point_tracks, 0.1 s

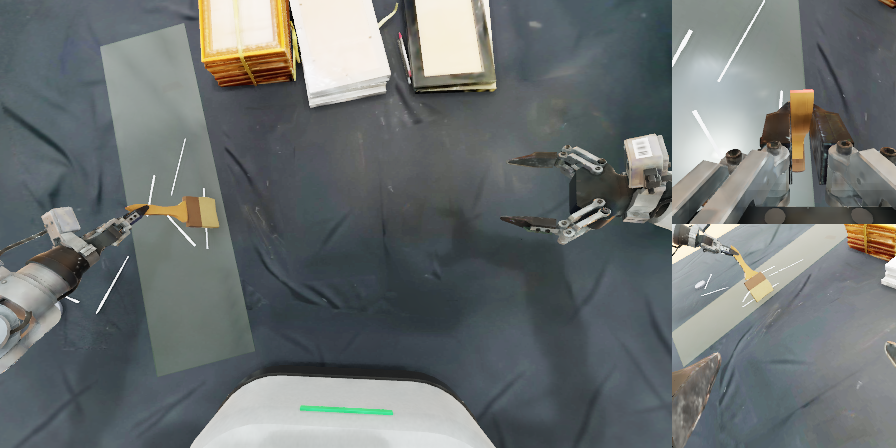R 246 -52 393, -88 -13 46, 34 -86 40, 101. L -406 -30 562, 22 -60 77, 86 -25 -44, 11. Camera 701, -4 -11 -99
0: (614.2, 195.2, 0.338)
1: (499.8, 223.6, 0.369)
2: (507.0, 157.1, 0.417)
10: (89.5, 247.5, 0.469)
11: (147.0, 207.5, 0.555)
12: (138.9, 211.5, 0.568)

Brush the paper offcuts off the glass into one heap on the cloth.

0: (614.3, 195.2, 0.338)
1: (499.8, 223.5, 0.369)
2: (507.0, 157.3, 0.417)
10: (77.8, 259.8, 0.471)
11: (130.8, 217.6, 0.561)
12: (126.0, 221.0, 0.569)
